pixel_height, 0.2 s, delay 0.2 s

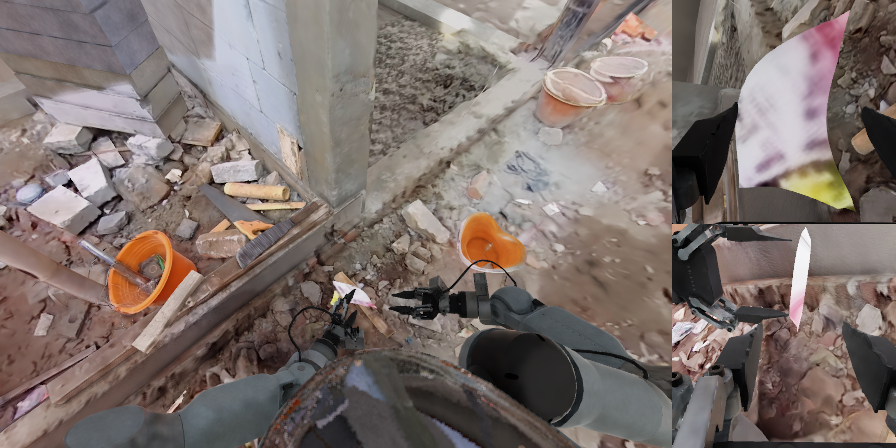R 164 883 292, -93 33 14, 28 43 86, 50. L 54 904 300, 45 39 81, 10 88 -47, 77. Camera 1235, 0 85 53, 100 0 0

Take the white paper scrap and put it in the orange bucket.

R393303352499500501501 L354301329500499500459
